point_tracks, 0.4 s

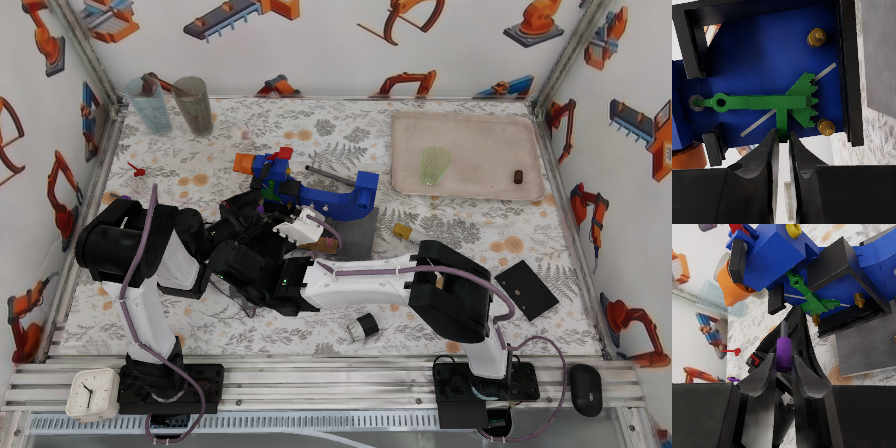R -144 -13 890, 1 -76 64, 68 48 56, 11. L -171 -62 999, 75 -52 41, -15 47 87, 7. Camera 954, 2 -49 -87
0: (253.6, 268.5, 0.813)
1: (254.8, 213.1, 0.882)
2: (267.2, 220.9, 0.899)
10: (208.8, 224.3, 0.950)
11: (256.8, 198.8, 1.011)
12: (256.7, 192.1, 0.987)

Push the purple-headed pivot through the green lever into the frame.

0: (253.5, 268.6, 0.813)
1: (256.9, 214.6, 0.885)
2: (264.9, 219.7, 0.896)
10: (208.9, 223.7, 0.948)
11: (257.1, 197.4, 1.005)
12: (257.0, 192.5, 0.988)
